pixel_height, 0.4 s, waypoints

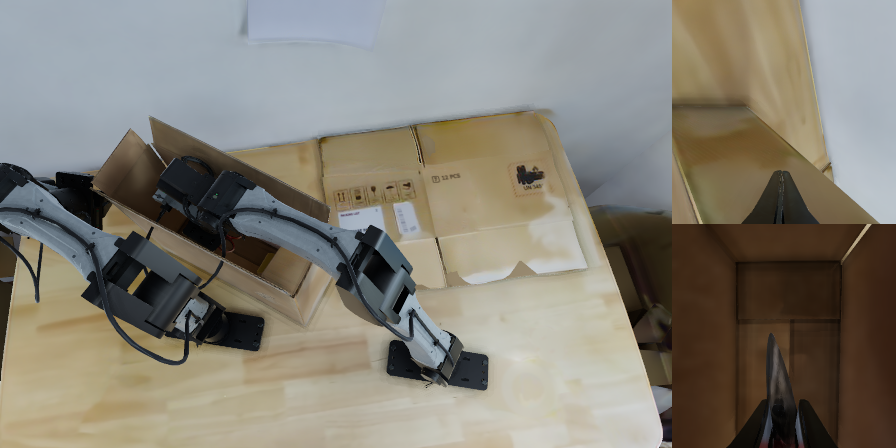R -248 823 314, -37 91 16, 45 2 89, 14. L -418 760 350, 19 82 54, 11 -56 82, 0. Camera 970, 0 93 36, 100 0 0

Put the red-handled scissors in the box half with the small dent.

R212236066496502489486 L109197209500500500500
